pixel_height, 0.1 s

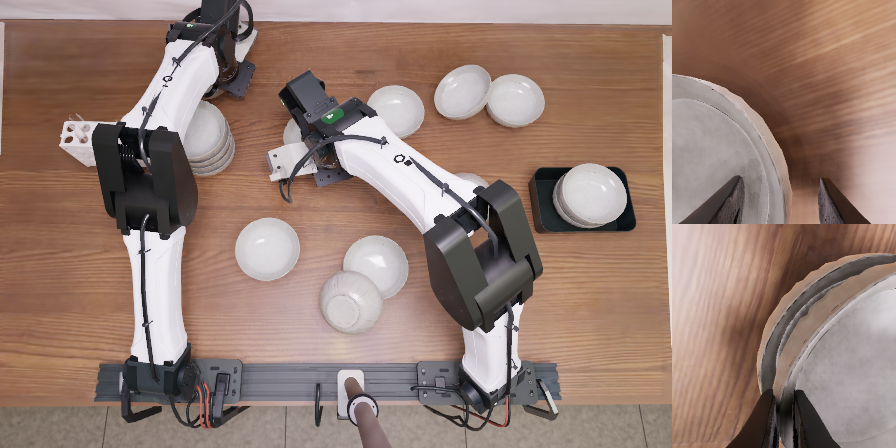R -18 710 328, -9 96 28, -30 -29 91, 9. L -217 738 523, -15 90 41, 91 29 -30, 37. Camera 785, 1 96 28, 100 -1 0

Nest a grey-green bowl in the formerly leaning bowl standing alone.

R323161076500500500529 L228079047500500500463
